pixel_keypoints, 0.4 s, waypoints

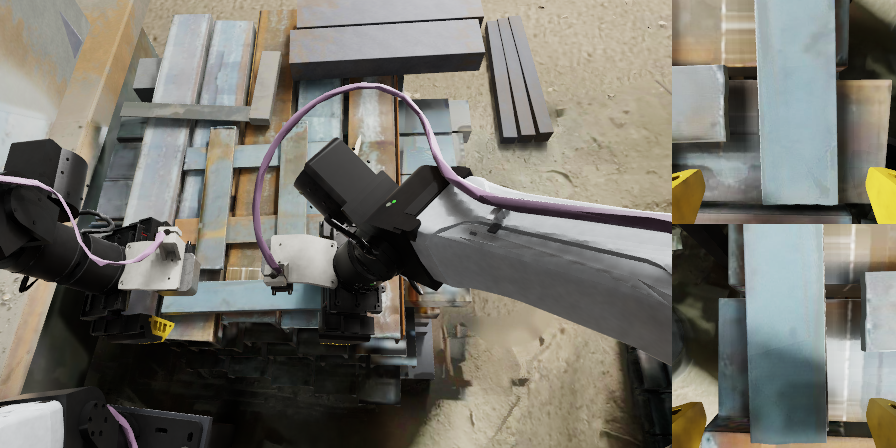R -8 82 545, -35 41 84, -1 -90 43, 82. L -211 82 557, 44 36 82, 1 91 -41, 84. Camera 554, -5 -41 -91

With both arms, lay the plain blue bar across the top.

R534550502494664501493540504 L247558496329666489342541496
